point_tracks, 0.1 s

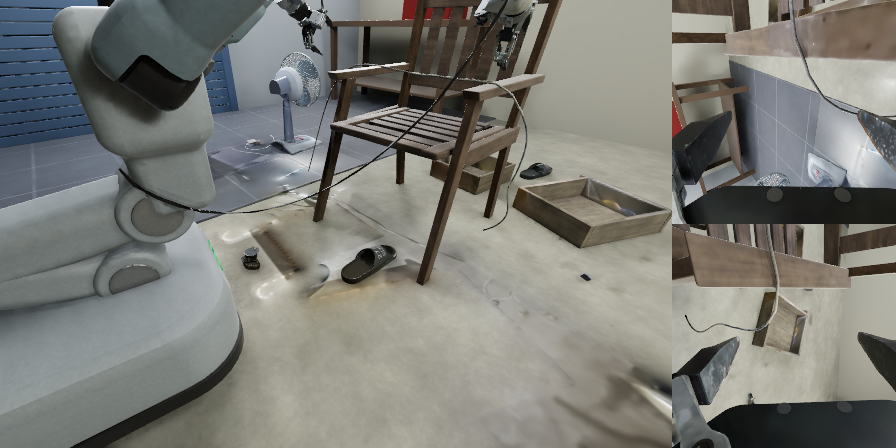R 437 -425 747, 48 14 86, 44 -89 -10, 101. L -31 -693 1164, 58 20 79, -44 90 9, 101. Camera 783, 0 -84 -54
0: (515.4, 14.9, 0.644)
1: (502.0, 74.0, 0.753)
2: (526.4, 27.3, 0.741)
10: (307.4, 19.7, 1.070)
11: (321.1, 57.6, 1.170)
12: (334.8, 27.7, 1.159)

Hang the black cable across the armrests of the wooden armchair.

0: (513.9, 15.1, 0.645)
1: (500.6, 74.2, 0.755)
2: (524.8, 27.4, 0.743)
10: (307.4, 19.8, 1.070)
11: (321.1, 57.8, 1.170)
12: (334.9, 27.7, 1.159)
